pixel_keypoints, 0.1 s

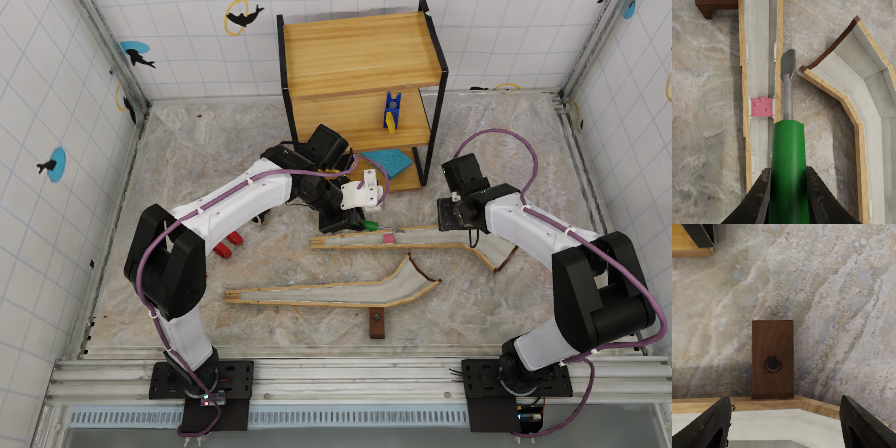R 268 -20 1005, 11 3 99, 99 -7 -11, 60. L 47 -2 923, 60 42 68, -1 86 -51, 18. Camera 951, -4 -49 -87

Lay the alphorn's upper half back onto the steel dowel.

R631474496598477495638473499 L488455502525502508524486500
